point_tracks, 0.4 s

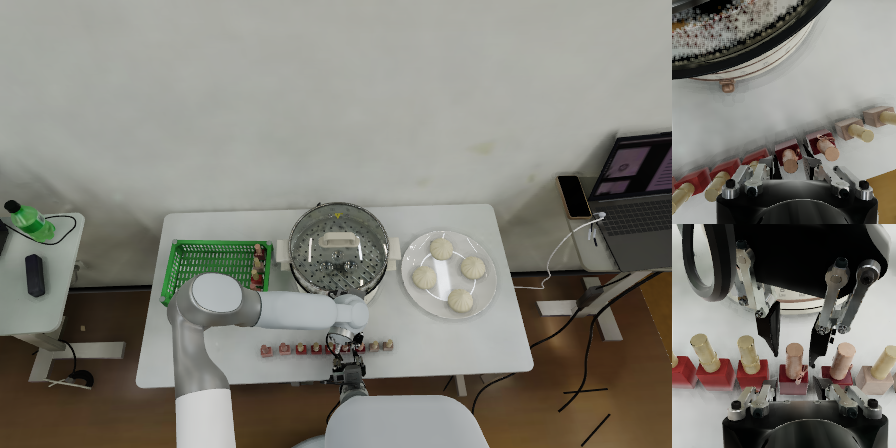R 31 385 1304, -7 -27 96, 100 -7 5, 40. L 27 356 1271, -1 48 88, 95 27 -14, 35. Camera 1348, 1 -49 -87
0: (350.1, 375.4, 1.188)
1: (336.4, 352.2, 1.302)
2: (356.0, 350.5, 1.305)
10: (346.6, 334.3, 1.166)
11: (354.1, 347.9, 1.268)
12: (336.2, 342.0, 1.275)

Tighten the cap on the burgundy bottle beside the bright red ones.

0: (349.6, 374.9, 1.188)
1: (339.5, 351.4, 1.302)
2: (351.8, 350.3, 1.304)
10: (347.0, 335.1, 1.165)
11: (348.8, 346.8, 1.269)
12: (342.3, 344.7, 1.271)
